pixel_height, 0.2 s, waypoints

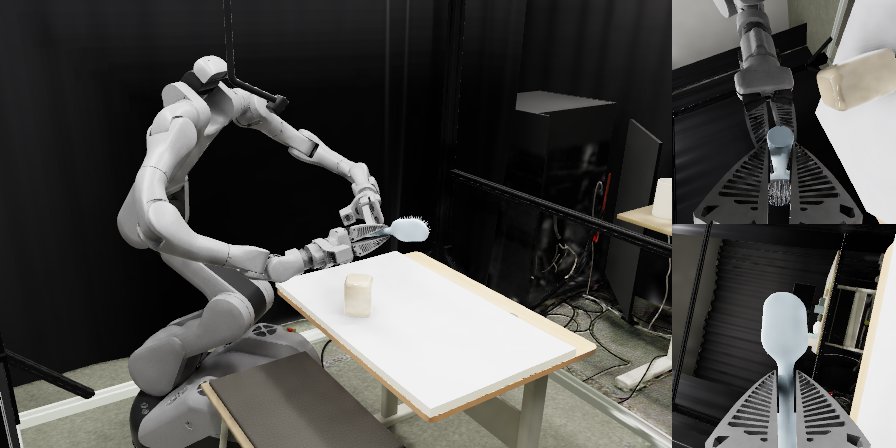R 138 646 1698, 89 -16 42, 23 96 -13, 22. L 109 656 1737, 3 8 -100, 38 92 8, 28. Camera 880, 0 34 94, 100 0 0

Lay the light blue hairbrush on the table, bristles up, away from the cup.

R383232234500500500539 L373231224500500500472
